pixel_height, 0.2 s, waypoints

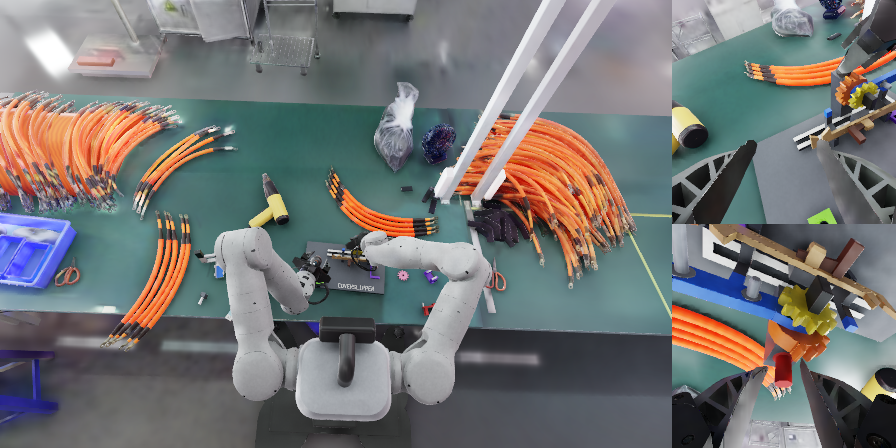R 110 1264 633, -17 81 56, -96 0 -29, 35. L -46 1226 538, 25 57 78, 87 22 -44, 58. Camera 1395, 1 88 48, 100 -1 0

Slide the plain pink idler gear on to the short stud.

R360239145500500500501 L319256168500500500501
